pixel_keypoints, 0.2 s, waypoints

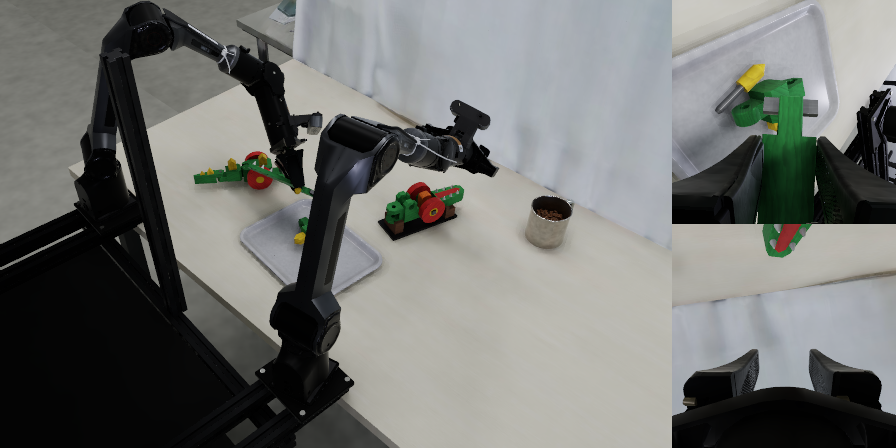R 271 -151 1345, 49 -12 86, -75 -57 34, 46. L -78 -85 1359, 30 95 -3, 16 -8 -98, 33. Camera 967, 0 -74 -68

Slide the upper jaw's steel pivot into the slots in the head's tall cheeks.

R589365507617346508588340504 L436334514466405521461412494
